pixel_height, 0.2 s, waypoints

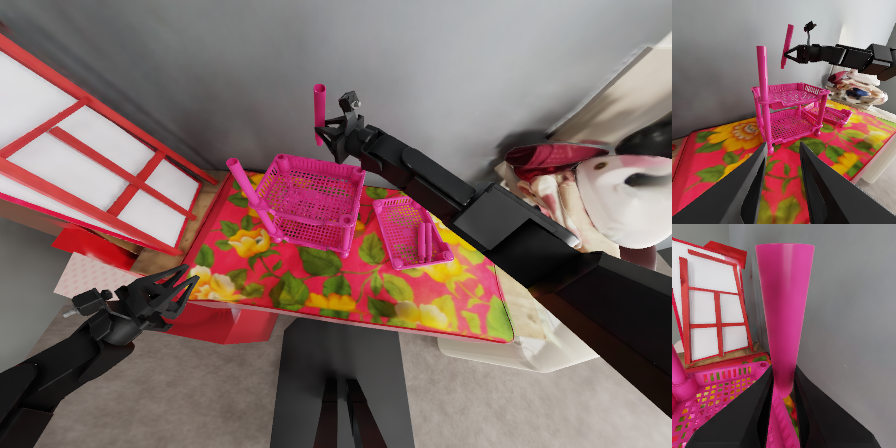R -35 277 440, -79 3 61, 60 -16 78, 21. L -310 391 109, 61 5 79, 79 0 -61, 36. Base. Camera 671, 0 86 51, 100 0 0

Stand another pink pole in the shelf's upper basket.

R285123388492512521479 L188275280500500500499 B500500500
